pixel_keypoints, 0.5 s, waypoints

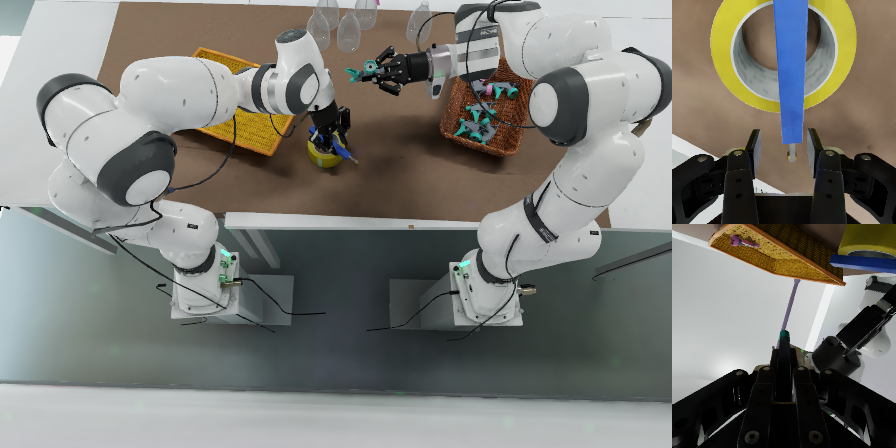R 81 -401 1048, -99 15 2, 15 99 -6, 13. L 8 -218 1094, 30 53 79, 68 -71 21, 41. Camera 1054, 0 -33 -94

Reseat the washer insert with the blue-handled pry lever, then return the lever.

R584284498540283495541291490 L494340502515378499503397502
